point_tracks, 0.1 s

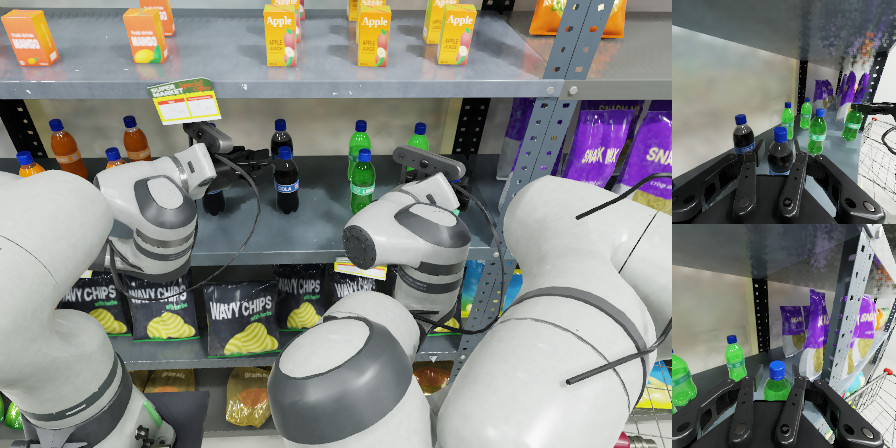R 231 -92 944, 58 -37 72, 80 39 -45, 50. L -136 -137 995, 74 -27 62, 66 49 -57, 50. Camera 690, 2 -77 -64
0: (424.9, 197.5, 0.858)
1: (435.9, 171.8, 0.960)
2: (468.0, 183.9, 0.929)
10: (220.8, 170.2, 0.921)
11: (281.3, 166.0, 0.975)
12: (262.1, 152.4, 1.015)

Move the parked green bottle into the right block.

0: (425.3, 196.7, 0.861)
1: (436.3, 171.2, 0.964)
2: (468.3, 183.4, 0.932)
10: (216.9, 172.0, 0.916)
11: (278.0, 167.8, 0.970)
12: (259.0, 153.9, 1.010)
